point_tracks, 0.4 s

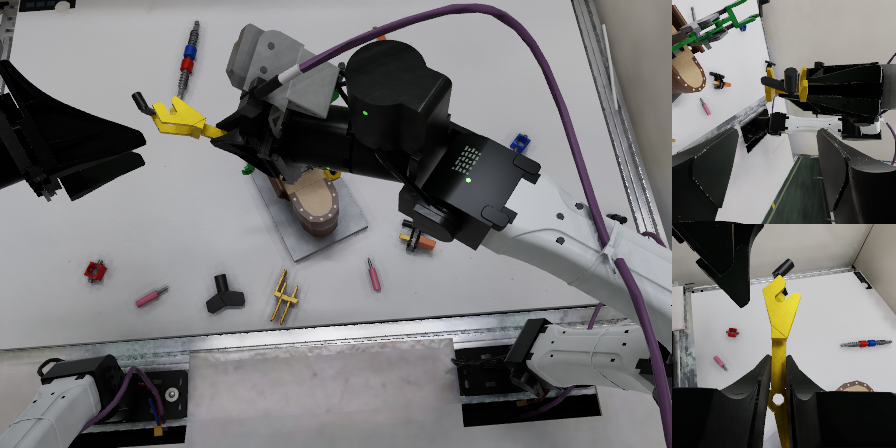R -114 -91 506, -96 -20 20, 24 -94 23, 12. L -202 -75 487, 80 -45 41, 38 -16 -91, 68. Camera 804, -1 -33 -94
0: (337.5, 153.7, 0.482)
1: (217.9, 147.7, 0.502)
2: (227.1, 119.3, 0.510)
10: (-6.9, 199.8, 0.438)
11: (126.4, 131.6, 0.447)
12: (126.5, 159.0, 0.527)

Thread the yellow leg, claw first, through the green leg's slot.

0: (329.6, 149.4, 0.482)
1: (210.1, 142.1, 0.500)
2: (215.2, 123.8, 0.505)
10: (-7.0, 199.7, 0.438)
11: (126.3, 131.5, 0.447)
12: (126.4, 159.0, 0.527)
